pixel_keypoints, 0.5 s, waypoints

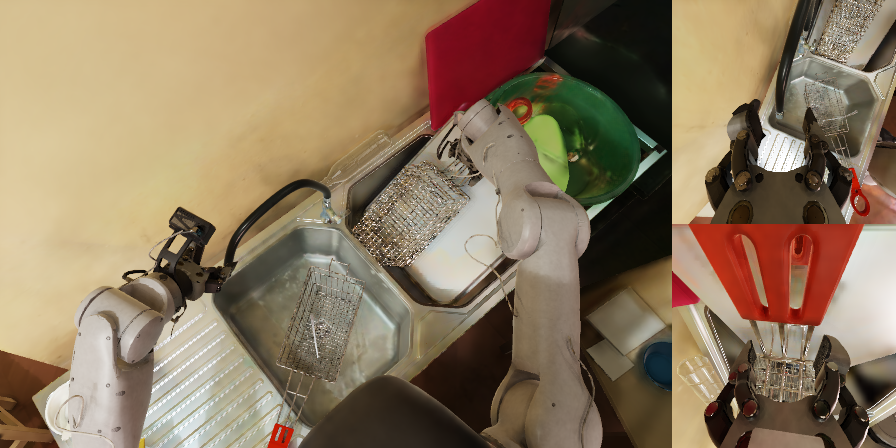R 324 -143 1263, 6 21 98, 67 71 -19, 85. L -218 64 923, 35 -31 88, 88 44 -19, 55. Camera 1305, 0 -40 -91

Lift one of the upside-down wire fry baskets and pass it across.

R637391500619402497637429503 L342593500399564501367539499
